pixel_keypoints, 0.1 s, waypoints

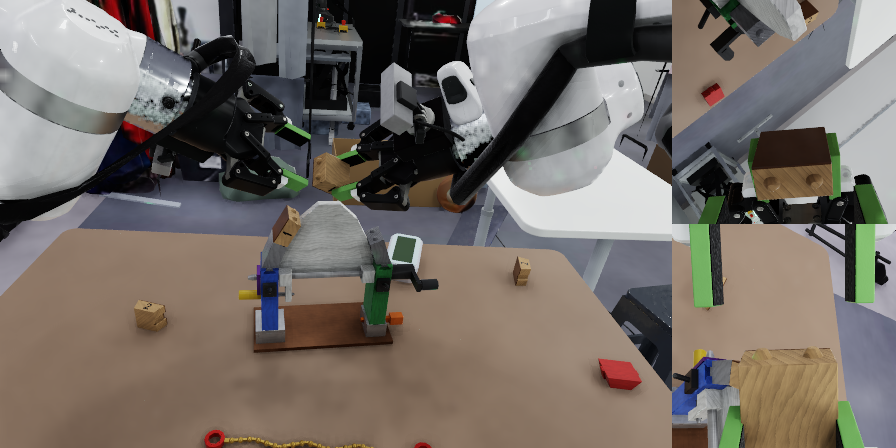R 10 -64 647, -83 22 51, 2 -90 43, 45. L -47 -82 610, 75 31 59, 3 -90 43, 64. Camera 593, 6 -87 -49

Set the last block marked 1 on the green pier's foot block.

R588392499507443514507420488 L399357526480372522477457520
